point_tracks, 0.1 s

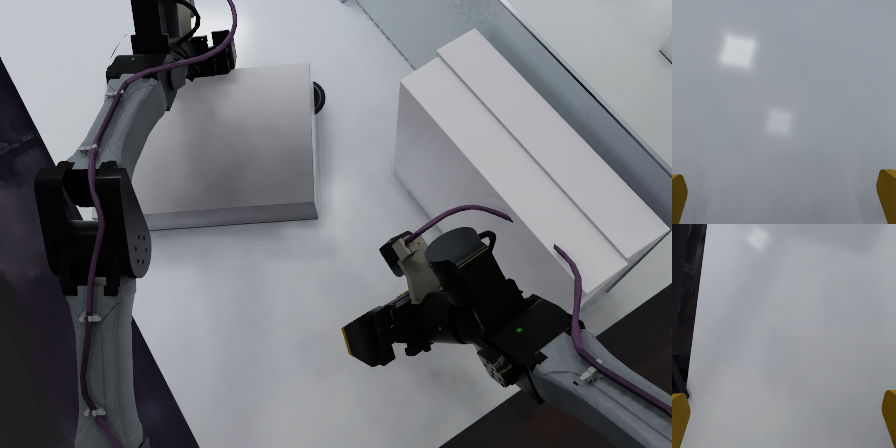R 54 114 802, -66 9 75, 70 -29 65, 93. L -235 -286 1055, 3 -40 91, 99 -8 -7, 93. Camera 901, -8 -37 -93
0: (456.4, 317.8, 0.713)
1: (347.8, 334.1, 0.766)
2: (407.8, 299.1, 0.839)
10: (172.9, 61.6, 0.945)
11: (226.1, 45.2, 1.051)
12: (158.1, 52.1, 1.059)

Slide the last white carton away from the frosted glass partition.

0: (456.2, 317.8, 0.713)
1: (347.7, 334.2, 0.766)
2: (407.8, 299.2, 0.839)
10: (177.6, 81.4, 0.951)
11: (231.8, 73.2, 1.062)
12: (164.4, 78.0, 1.069)
